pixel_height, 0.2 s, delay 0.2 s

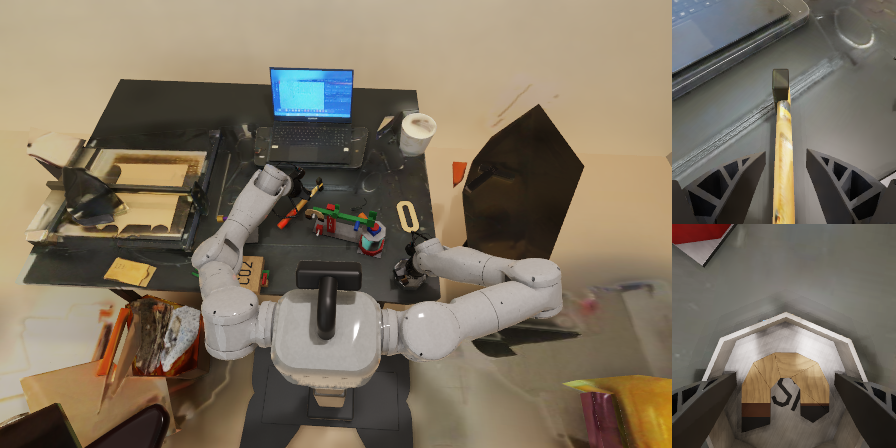R 279 1235 512, -8 97 22, 93 0 36, 78. L -109 1168 829, 39 81 45, 76 -1 -65, 41. Camera 1261, 1 86 50, 100 -1 0

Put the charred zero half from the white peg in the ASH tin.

R410272034500500500501 L306191092500500500499
